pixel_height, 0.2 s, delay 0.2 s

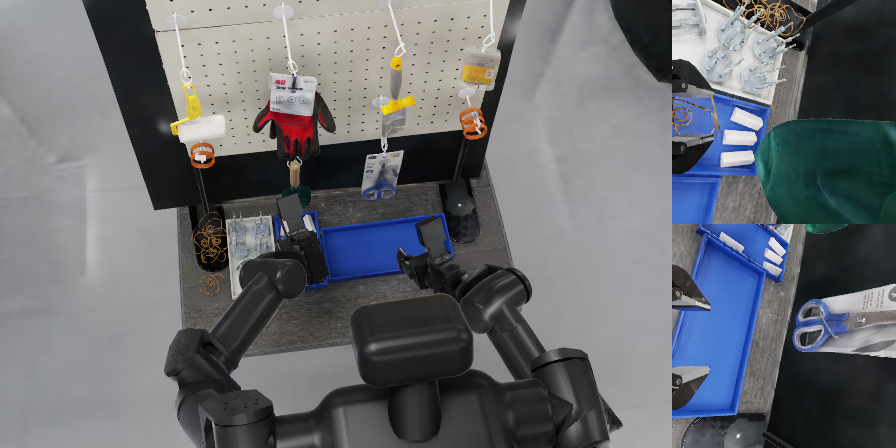R 165 1608 763, -29 66 70, 92 -1 38, 51. L -96 1674 819, -21 78 58, 94 0 34, 33. Camera 1761, 0 89 46, 100 0 0

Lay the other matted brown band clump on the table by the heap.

R415251152500500500499 L277255087500500500467
